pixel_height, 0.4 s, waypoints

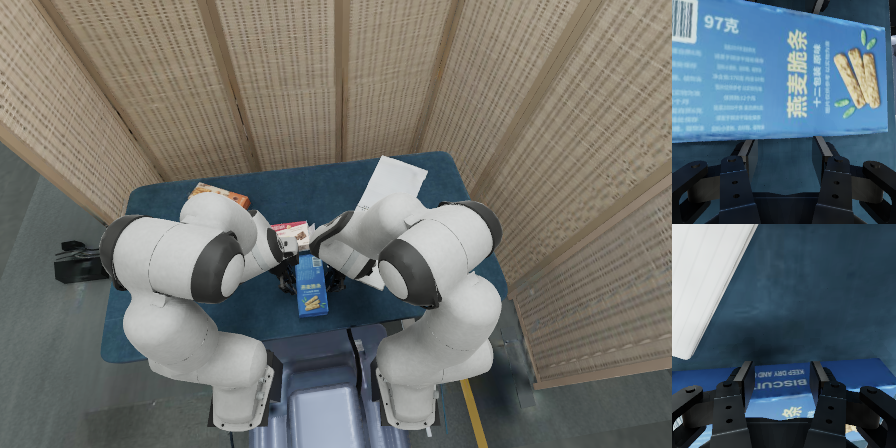R -11 1099 402, -39 90 -19, 15 -14 -98, 42. L -138 1095 389, 32 90 -29, 11 -34 -93, 42. Camera 1135, 1 87 50, 100 -1 0

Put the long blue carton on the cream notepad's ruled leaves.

R327281026500502499501 L295284032500498501501
